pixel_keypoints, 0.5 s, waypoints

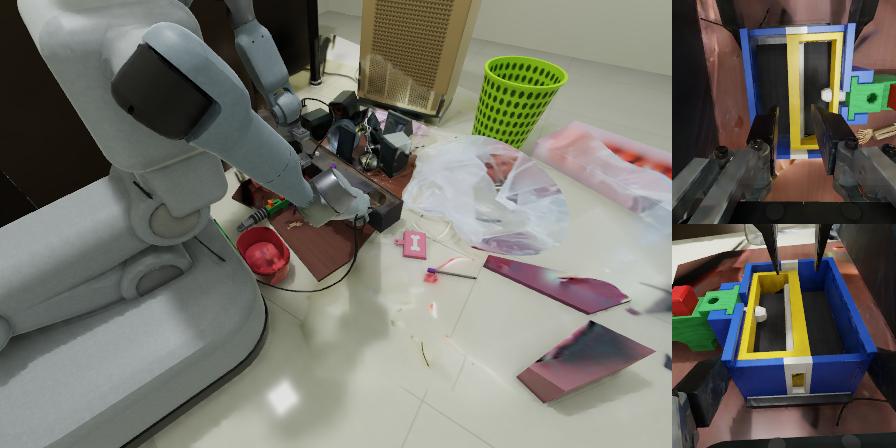R -114 -109 1262, -60 -17 78, 74 -51 45, 88. L -139 -166 1245, 8 70 70, -75 51 -42, 25. Camera 893, 0 -68 -74

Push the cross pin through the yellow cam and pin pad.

R489464500464464507478453493 L454398481451441487467434483
